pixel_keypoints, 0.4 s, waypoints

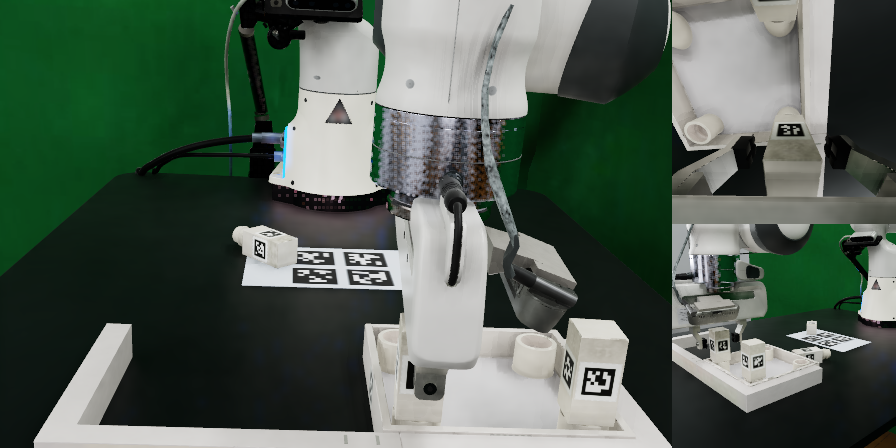R 58 81 491, -5 96 29, -5 28 -96, 58. Camera 289, 5 -96 -28

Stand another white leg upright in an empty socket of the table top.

R604396494581633499595716489
